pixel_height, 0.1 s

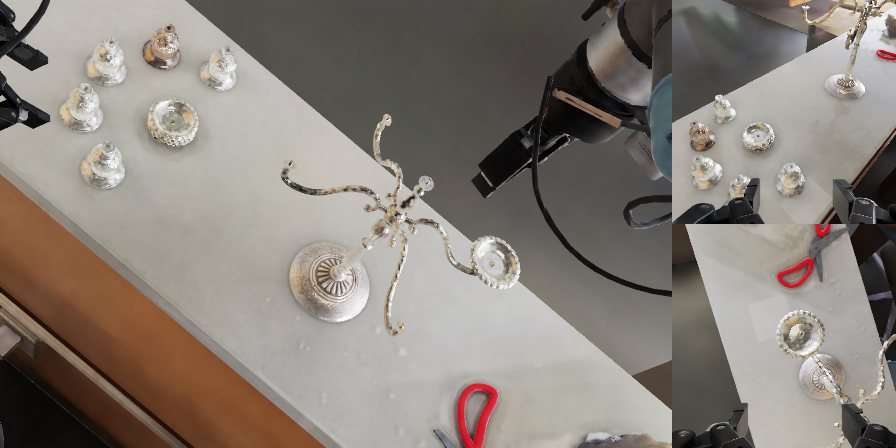R 400 565 398, 0 100 0, -79 0 -61, 78. L -51 686 460, 69 71 13, 19 0 -98, 63. Camera 847, 32 83 45, 93 -36 0

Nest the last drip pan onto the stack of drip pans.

R509249224500500500499 L036090161500500500499
